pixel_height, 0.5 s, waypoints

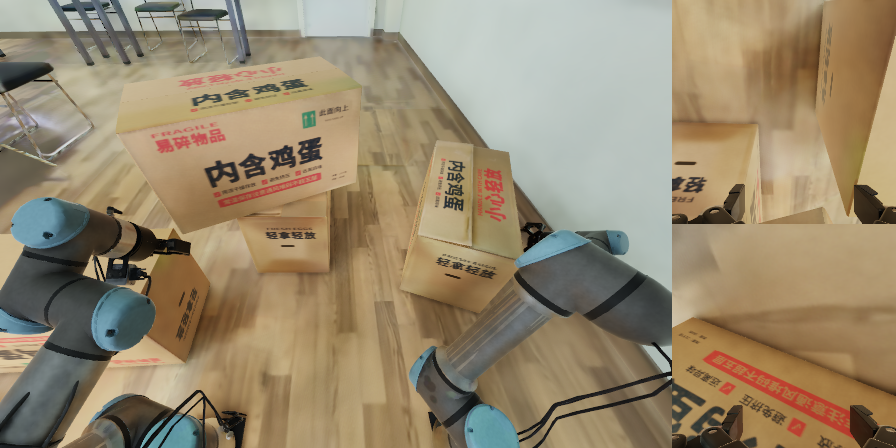R 709 832 673, -41 71 58, -28 50 -82, 88. L -426 550 413, -2 88 48, -100 0 -4, 87. Camera 973, 0 73 68, 100 0 0

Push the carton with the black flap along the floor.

R505240139500500500500 L166248423509514505500
